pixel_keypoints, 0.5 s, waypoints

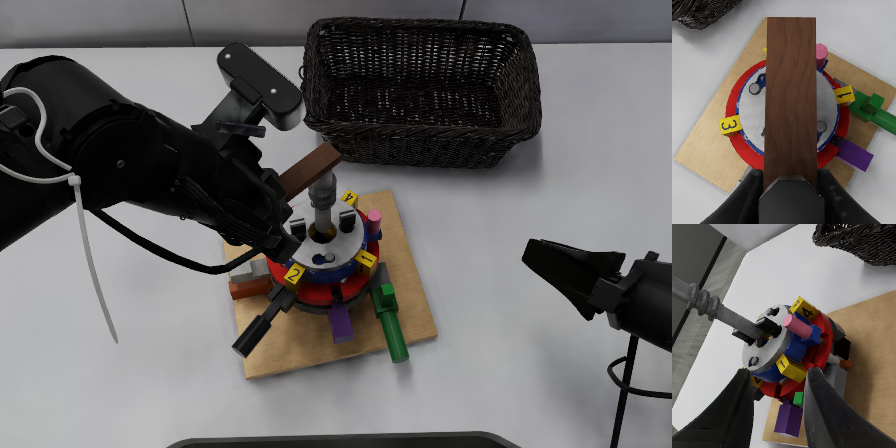R 180 26 553, -76 -38 52, 56 3 83, 24. L -56 -17 532, 36 14 92, 68 63 -36, 20. Camera 698, 1 -50 -87

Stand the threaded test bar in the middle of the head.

R846645503693554493709553502 L360463566444509560429488545
